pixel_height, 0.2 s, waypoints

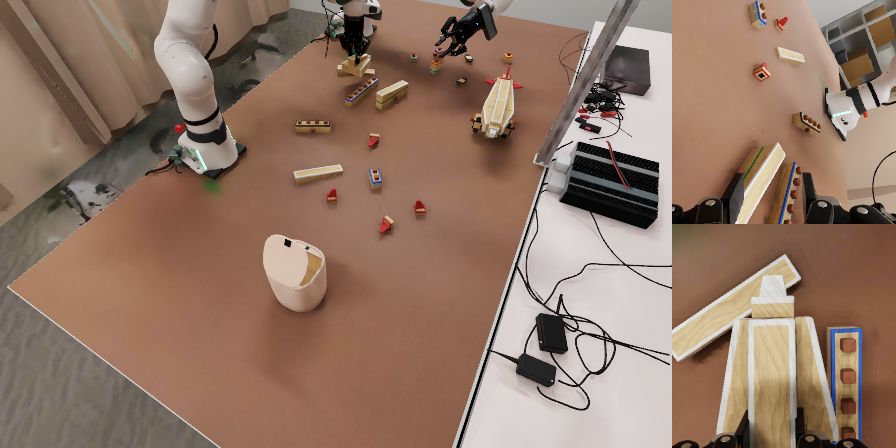R 46 732 1409, 0 100 0, 79 0 -62, 32. L 361 666 1334, -77 37 -52, -50 -86 14, 45. Camera 848, -3 78 62, 100 3 0

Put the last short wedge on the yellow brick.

R364060123501499500468 L441049182500500500499
